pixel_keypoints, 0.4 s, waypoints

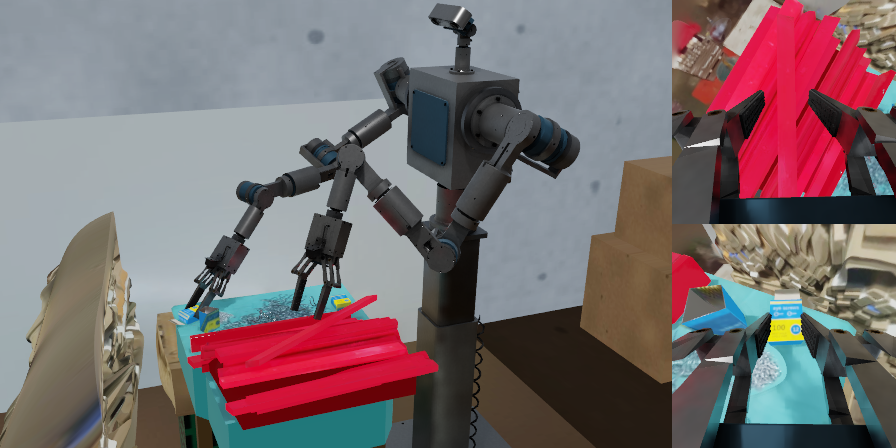R -376 230 1946, -50 85 -18, -67 -25 70, 36. L -65 192 1626, -28 96 -2, -77 -22 59, 58. Camera 908, 0 -94 -34

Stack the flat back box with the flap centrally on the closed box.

R402498493395561489379557479 L486552500457621501485638499
